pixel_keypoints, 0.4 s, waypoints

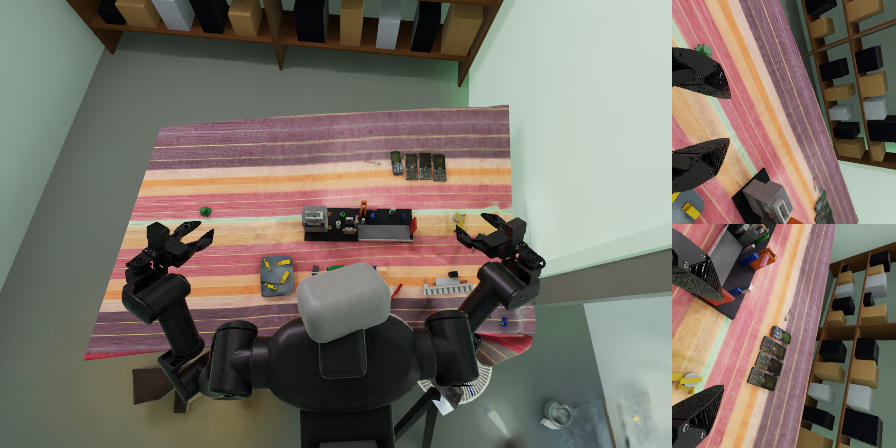R 438 -16 1083, -35 -55 76, 91 -41 12, 92. L -418 11 1041, 37 -49 79, 88 46 -12, 46. Camera 1286, -2 -30 -96

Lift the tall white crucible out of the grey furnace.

L353514467393504471376481474
